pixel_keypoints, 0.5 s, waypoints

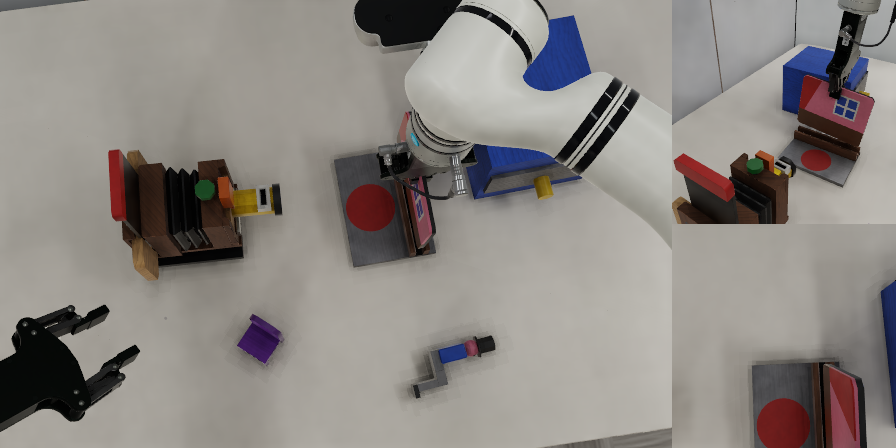R 83 -51 825, -2 17 99, 99 -17 5, 7. L -196 98 709, 63 -35 69, 63 75 -20, 38. Camera 921, 0 -26 -97

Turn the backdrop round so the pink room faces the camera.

R600378508573428507594424507 L143778500
